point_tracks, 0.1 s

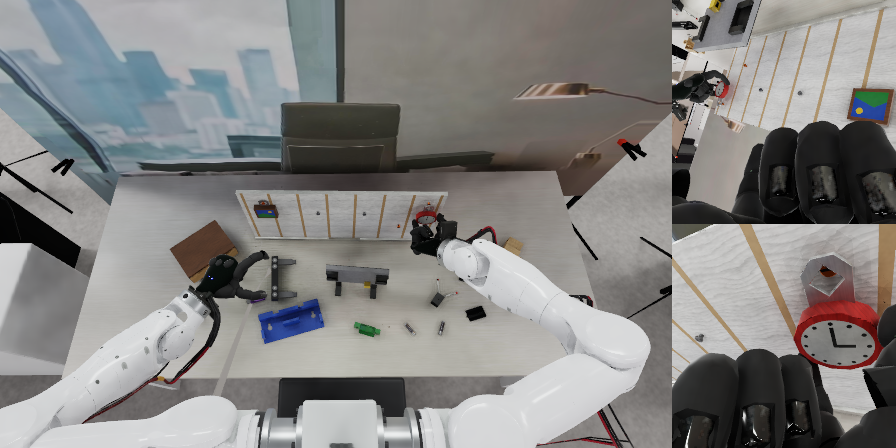R 253 -14 1148, 15 -80 58, 81 -24 -54, 53, tips -33 -112 199, -22 -182 201, -19 -118 105, -9 -115 98, 5 -116 88. L -190 129 1009, 86 18 47, 3 -95 32, 71, tips -51 106 205, -37 193 200, -13 122 113, 1 121 103, 13 122 90. Camera 1233, -2 -45 -89
0: (423.8, 254.7, 1.079)
1: (413.2, 222.1, 1.168)
2: (436.9, 215.8, 1.128)
3: (-0.033, -0.112, 0.199)
4: (-0.022, -0.182, 0.201)
5: (-0.019, -0.118, 0.105)
6: (-0.009, -0.115, 0.098)
7: (0.005, -0.116, 0.088)
10: (212.0, 269.0, 0.953)
11: (261.9, 257.6, 1.023)
12: (258.6, 293.5, 0.994)
13: (-0.051, 0.106, 0.205)
14: (-0.037, 0.193, 0.200)
15: (-0.013, 0.122, 0.113)
16: (0.001, 0.121, 0.103)
17: (0.013, 0.122, 0.090)

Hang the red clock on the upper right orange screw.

0: (423.9, 253.5, 1.079)
1: (419.9, 219.1, 1.156)
2: (429.8, 216.5, 1.139)
10: (211.9, 269.0, 0.953)
11: (261.9, 257.3, 1.023)
12: (258.5, 293.8, 0.994)
13: (-0.050, 0.106, 0.205)
14: (-0.036, 0.192, 0.200)
